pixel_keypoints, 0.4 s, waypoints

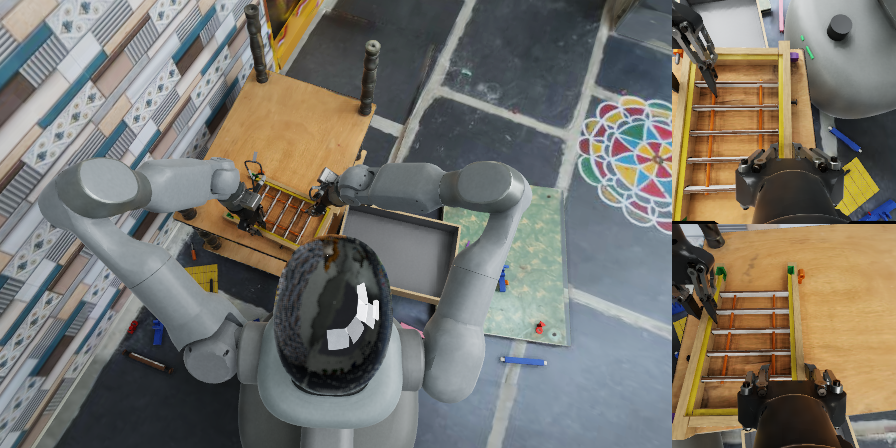R -82 -60 1263, -47 12 88, 42 -84 34, 52. L -224 26 1227, 20 46 86, -42 84 -35, 20. Camera 1533, 2 -36 -93

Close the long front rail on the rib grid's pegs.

R491461500471478505476466494 L413481502427513505431504499
